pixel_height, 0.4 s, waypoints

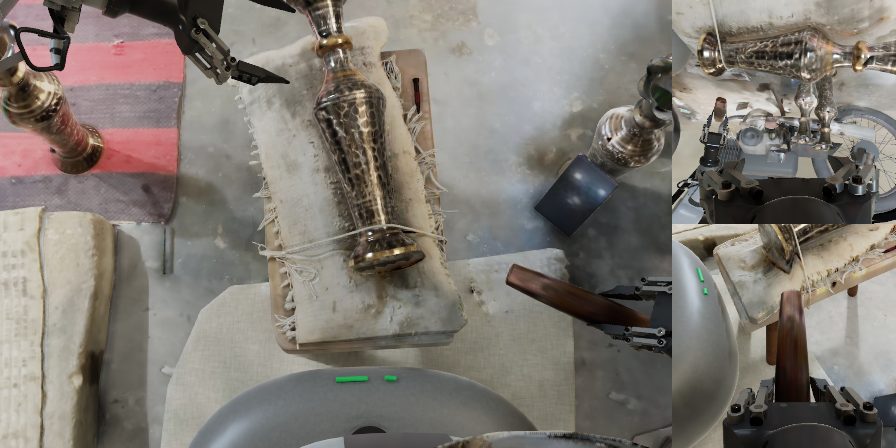R 330 934 155, -57 80 20, 35 2 94, 39. L -53 724 409, 88 47 -10, 4 14 99, 92. Camera 1273, 0 96 28, 100 0 0

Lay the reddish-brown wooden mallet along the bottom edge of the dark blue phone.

R598281221528545483478 L287045548500500500501
